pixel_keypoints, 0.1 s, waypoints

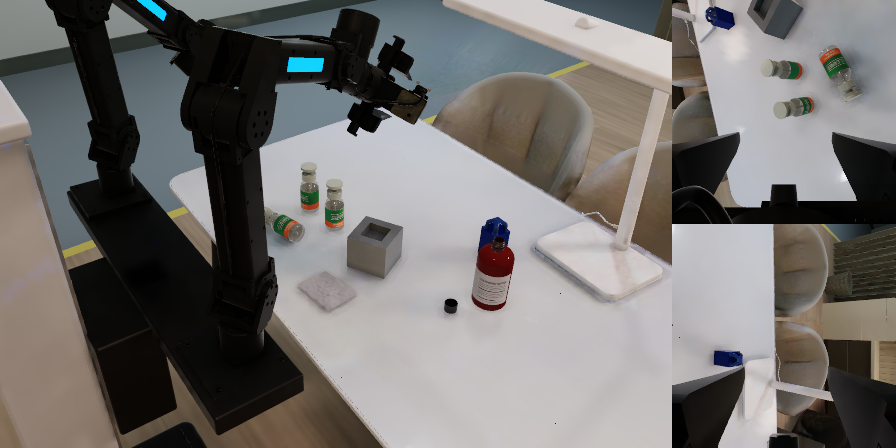R 104 -222 1118, 52 5 85, 47 -85 -24, 64. L -189 -232 1392, 65 62 44, -74 64 19, 84. Camera 871, 0 -82 -57

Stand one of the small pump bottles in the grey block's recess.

R529289504547346504573290506 L378290513400374507435325513
